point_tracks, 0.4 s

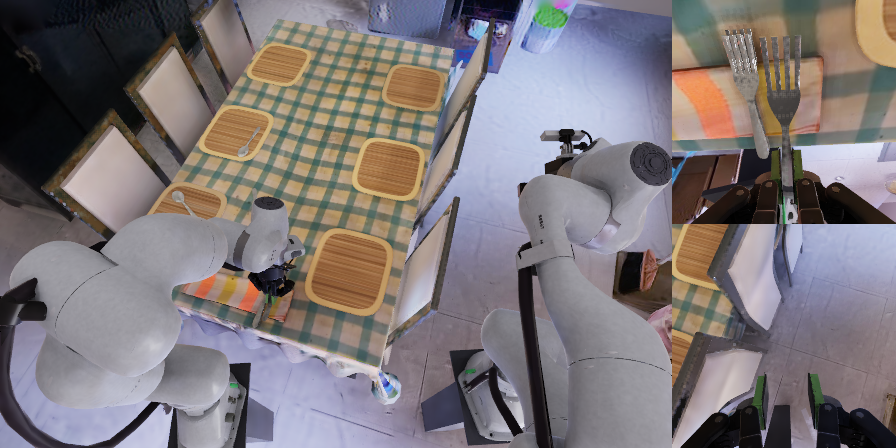R 464 -75 907, -1 4 100, 100 -5 1, 39. L -185 213 1104, -9 76 64, 95 25 -17, 11. Camera 1134, -1 -51 -86
0: (562.2, 185.5, 0.787)
1: (519.3, 193.1, 0.907)
2: (544.0, 191.9, 0.907)
10: (270.9, 269.3, 1.027)
11: (276.7, 299.5, 1.101)
12: (266.7, 296.4, 1.106)

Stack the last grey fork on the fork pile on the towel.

0: (562.1, 185.6, 0.787)
1: (519.1, 193.1, 0.907)
2: (544.1, 191.9, 0.908)
10: (262.7, 271.1, 1.037)
11: (266.9, 300.6, 1.111)
12: (260.5, 298.6, 1.114)
